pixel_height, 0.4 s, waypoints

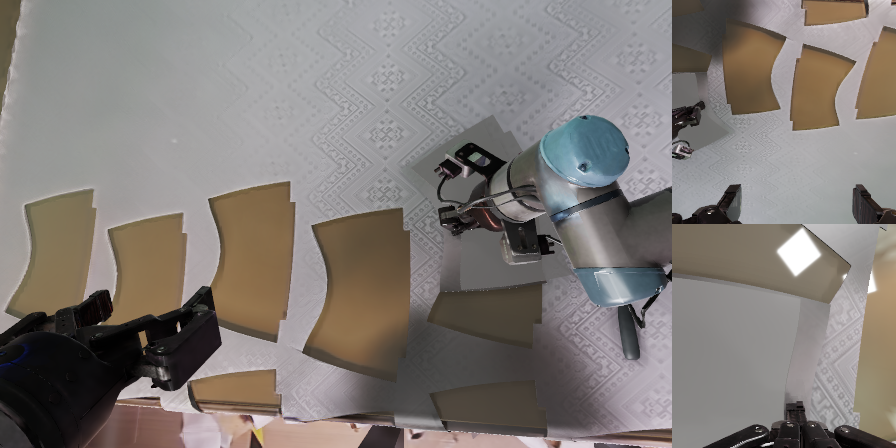R 35 786 156, -40 91 -5, -91 -41 -12, 0. L -231 368 21, -1 87 49, -100 -1 0, 88. Camera 806, -20 96 20, 98 21 0

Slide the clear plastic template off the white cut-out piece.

R455227018500500500500
